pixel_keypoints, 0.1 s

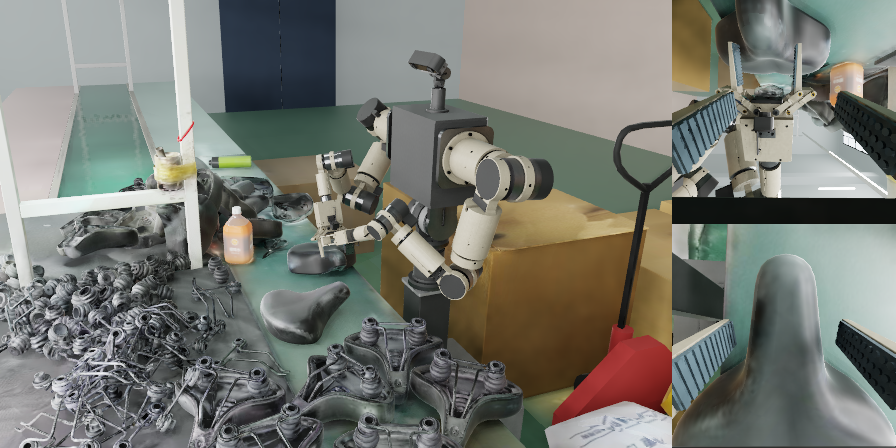R -3 104 2044, 16 99 -1, -92 14 -37, 76. L -3 49 1951, -36 10 93, -91 16 -37, 75. Camera 884, 0 -94 -34

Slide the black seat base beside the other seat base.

R493497500511547500488554502 L513518500484527499514519501
